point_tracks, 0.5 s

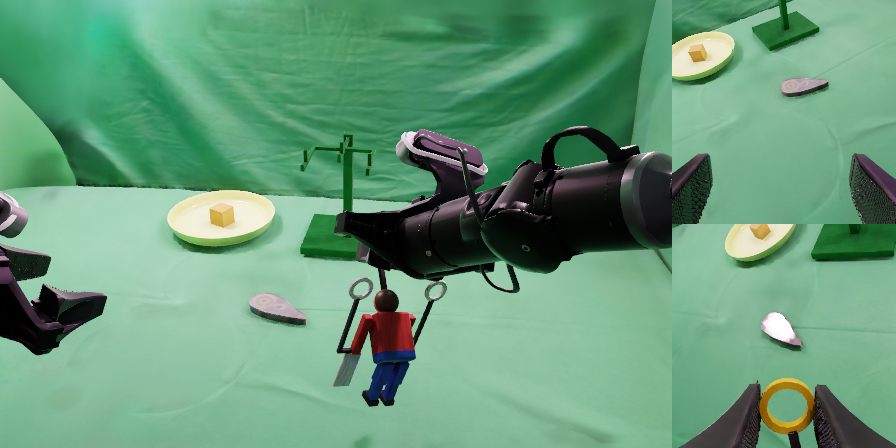R 47 29 630, -43 17 89, 89 25 38, 28. L -253 56 571, 47 1 88, 80 40 -44, 78. Camera 511, 0 -88 -47
0: (451.0, 234.7, 0.524)
1: (361.3, 247.1, 0.621)
2: (401.4, 257.7, 0.639)
10: (-72.4, 296.2, 0.466)
11: (97.6, 308.7, 0.550)
12: (33.1, 261.4, 0.593)

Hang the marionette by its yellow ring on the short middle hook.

0: (475.7, 237.0, 0.468)
1: (346.9, 215.4, 0.540)
2: (379.4, 220.8, 0.570)
10: (-32.1, 213.7, 0.444)
11: (140.2, 265.9, 0.494)
12: (114.2, 218.4, 0.552)
